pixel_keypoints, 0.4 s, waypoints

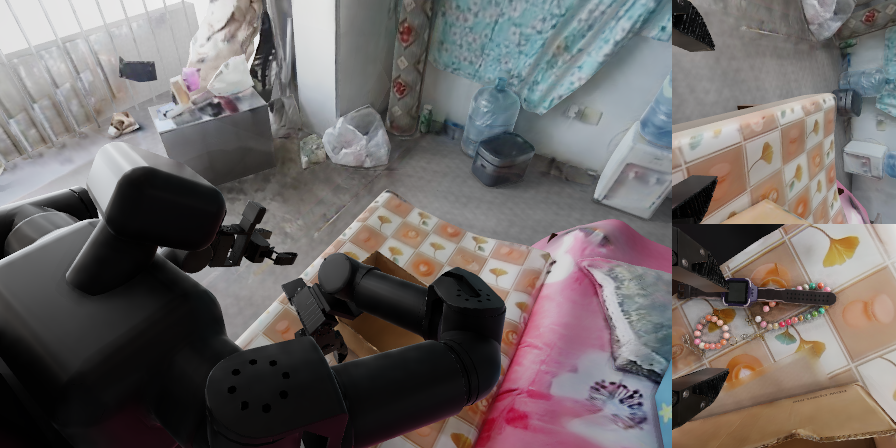R -36 338 912, 2 70 71, 89 -33 31, 53. L -139 64 1150, 59 3 80, 69 49 -53, 82. Camera 963, 0 -71 -70

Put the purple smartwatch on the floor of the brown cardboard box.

R463716510450761509482741508
